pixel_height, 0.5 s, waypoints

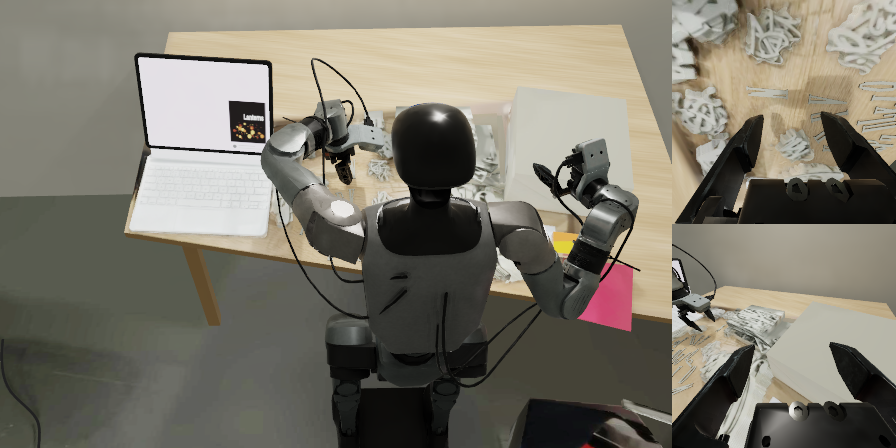R 415 1055 846, -40 28 87, 91 5 40, 82. L 18 1196 933, 16 99 1, 9 0 -100, 59. Camera 1236, 0 83 55, 100 0 0

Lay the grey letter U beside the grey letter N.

R556160182500500500500 L337223041501480490499
